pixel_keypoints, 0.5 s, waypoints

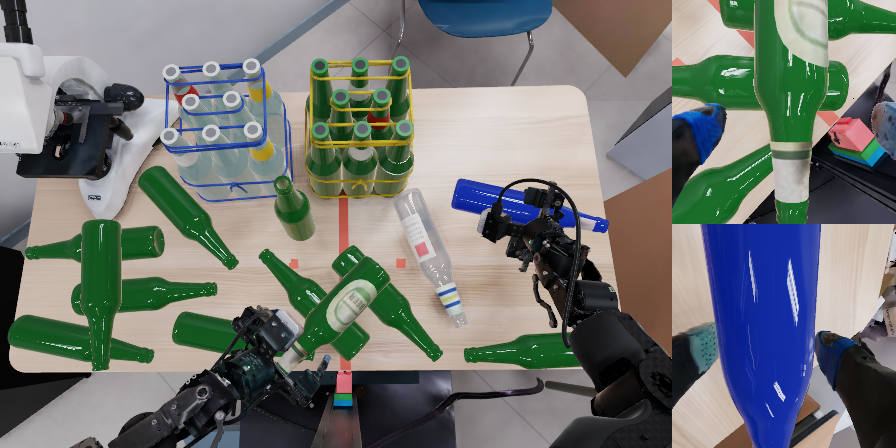R 351 -27 813, 11 -41 91, 12 -90 -42, 61. L -50 183 700, 58 -21 79, 70 62 -35, 91. Camera 873, -2 -25 -97

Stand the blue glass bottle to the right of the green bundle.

R686505471686465446680437468 L415722500494708499446632501
